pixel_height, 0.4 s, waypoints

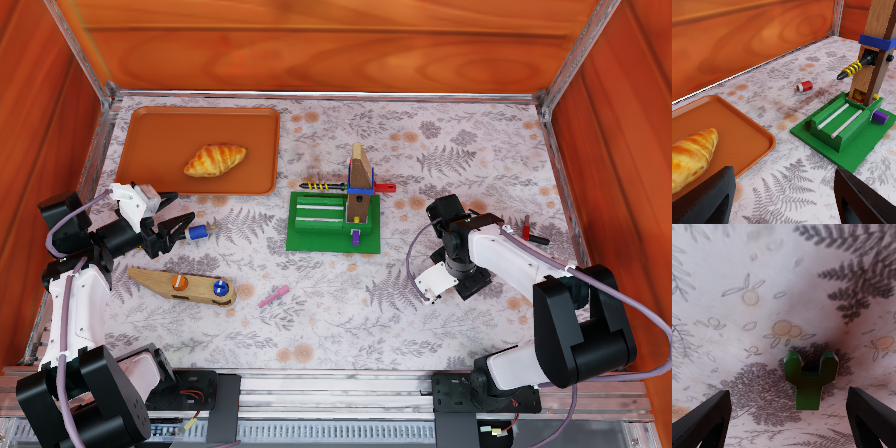R 284 918 374, 23 97 11, -53 3 85, 65. L -262 745 433, 72 24 65, 67 1 -74, 51. Camera 957, 2 88 48, 100 -3 0

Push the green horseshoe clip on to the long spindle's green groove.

R455275021504500503501 L180207211499501500501
